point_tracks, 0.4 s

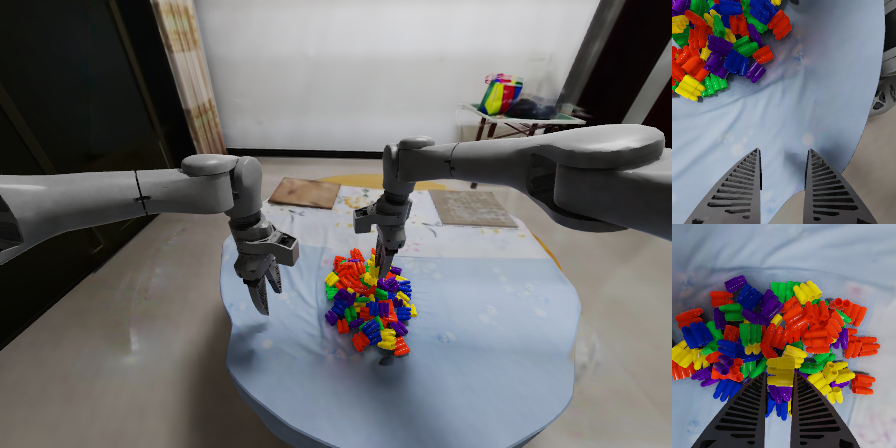R 129 131 787, -5 81 59, -11 -59 80, 34. L -162 187 673, 5 82 57, -27 56 -78, 60. Base. Camera 663, 0 -81 -58
0: (386.9, 236.8, 0.717)
1: (382.6, 275.9, 0.766)
2: (378.1, 262.5, 0.809)
10: (260.7, 263.9, 0.604)
11: (263.2, 312.5, 0.642)
12: (277.9, 287.3, 0.704)
base: (0.000, 0.000, 0.000)

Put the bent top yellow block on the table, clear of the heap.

0: (387.7, 235.8, 0.717)
1: (381.8, 270.6, 0.779)
2: (380.2, 265.6, 0.795)
10: (260.7, 263.9, 0.604)
11: (263.2, 312.4, 0.642)
12: (277.9, 287.4, 0.704)
